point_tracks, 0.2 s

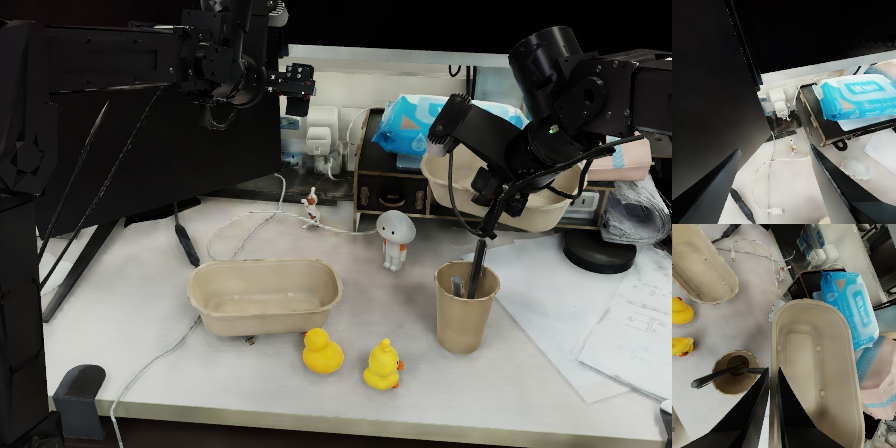R 166 -32 808, -29 32 90, 49 -76 42, 6. L -87 -172 933, 27 -4 96, 95 17 -26, 77. Camera 610, 0 -83 -55
0: (540.2, 151.9, 0.700)
1: (477.8, 204.0, 0.803)
2: (487.1, 187.0, 0.814)
10: (231.8, 77.8, 0.818)
11: (304.7, 96.8, 0.921)
12: (235.9, 87.6, 0.946)

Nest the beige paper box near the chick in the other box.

0: (510.0, 149.9, 0.694)
1: (450.4, 203.4, 0.796)
2: (456.9, 188.8, 0.805)
10: (231.8, 78.0, 0.818)
11: (305.1, 96.9, 0.920)
12: (235.6, 87.7, 0.946)
